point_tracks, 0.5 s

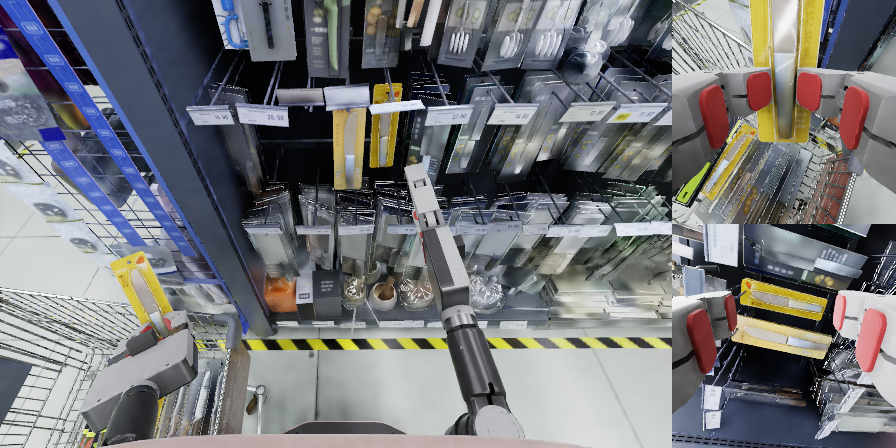R 166 -63 652, -5 -74 67, 26 64 72, 106. L -378 217 689, -40 -9 91, 87 -36 35, 17. Base. Camera 1461, -2 -64 -77
0: (432.4, 238.2, 0.571)
1: (415.2, 169.3, 0.606)
2: (419.6, 213.4, 0.697)
10: (153.8, 349.5, 0.579)
11: (169.4, 320.6, 0.695)
12: (151.2, 328.7, 0.682)
base: (0.000, 0.000, 0.000)

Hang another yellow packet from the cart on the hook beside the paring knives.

0: (432.5, 238.0, 0.571)
1: (415.2, 169.1, 0.606)
2: (419.6, 213.3, 0.697)
10: (196.0, 304.6, 0.583)
11: (213.2, 272.3, 0.696)
12: (195.2, 273.3, 0.687)
